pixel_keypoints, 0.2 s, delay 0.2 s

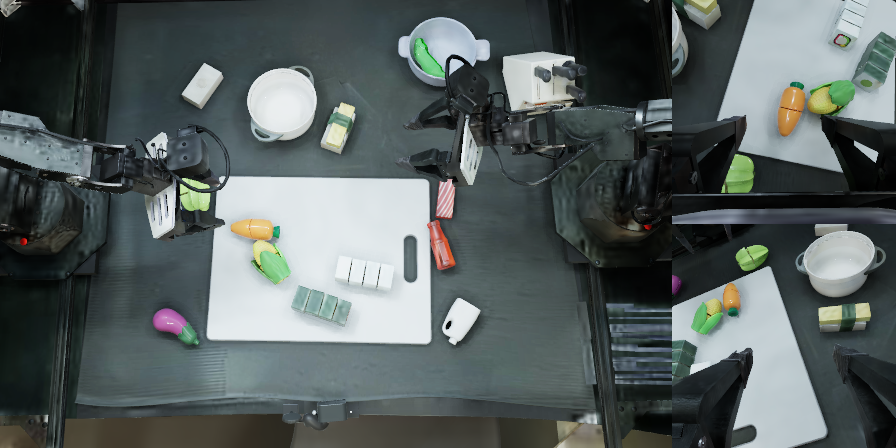R 104 -118 946, -87 2 50, 26 -84 48, 61. L -180 -33 967, 66 20 72, 17 90 -40, 61. Camera 1048, -1 -25 -97

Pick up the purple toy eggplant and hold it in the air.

R646379502559425487566358487 L294482487357560494361486493
